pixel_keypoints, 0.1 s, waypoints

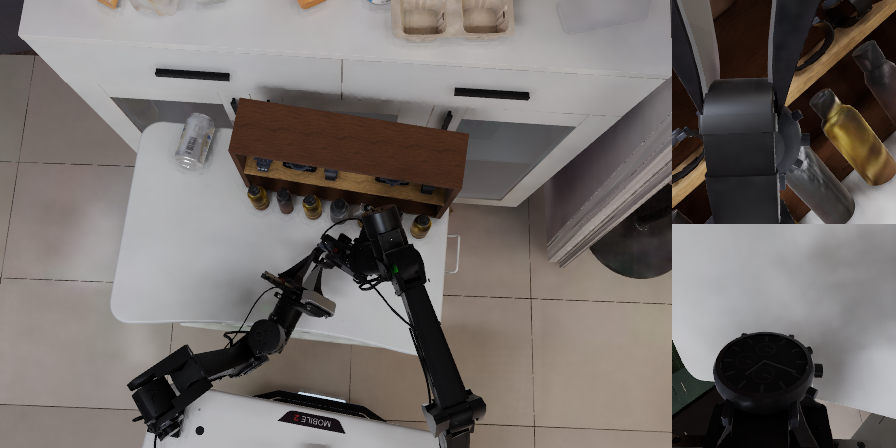R -6 69 1229, -60 6 80, 72 49 49, 21. L -40 73 1274, 49 -86 14, 71 48 51, 21. Camera 1394, 0 -22 -98

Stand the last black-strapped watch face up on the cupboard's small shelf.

R537552499493550504501556495 L450633500490564504469544496
